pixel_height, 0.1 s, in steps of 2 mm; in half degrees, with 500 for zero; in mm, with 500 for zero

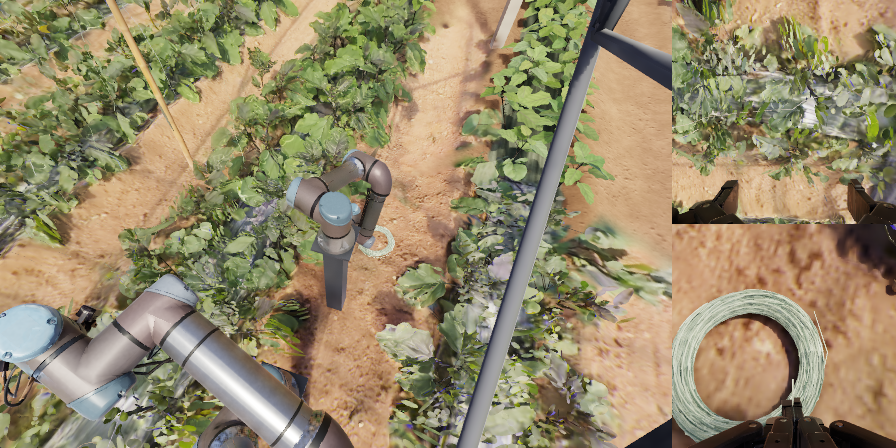R 186 1738 1044, 31 95 -4, -14 0 -99, 2. L -556 727 170, -43 89 15, -30 1 -95, 88. Camera 1941, 0 83 55, 100 0 0

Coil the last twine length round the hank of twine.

R368242095500502498498
